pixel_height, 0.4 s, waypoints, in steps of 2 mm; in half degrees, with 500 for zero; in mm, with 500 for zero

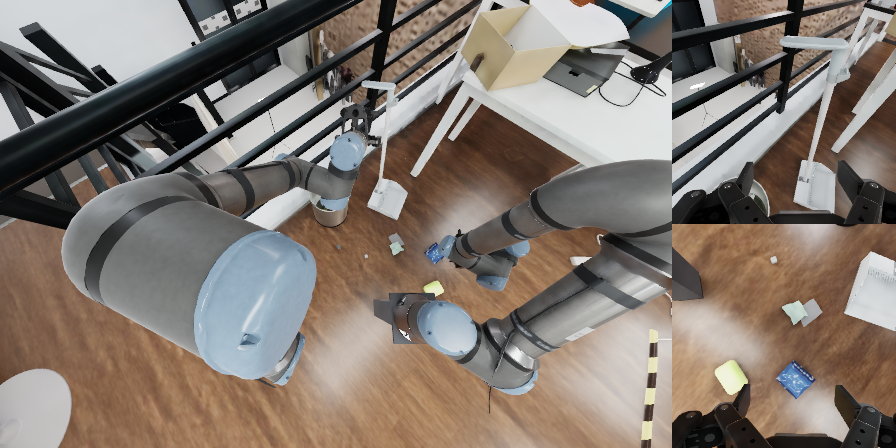R 543 929 186, -11 99 13, 16 -11 98, 88. L 85 572 526, 20 65 73, 98 -13 -15, 88. Camera 1322, 0 94 33, 100 0 0

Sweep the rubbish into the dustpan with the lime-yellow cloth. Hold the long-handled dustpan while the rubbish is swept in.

R443272122493459489500 L380132342511504496500
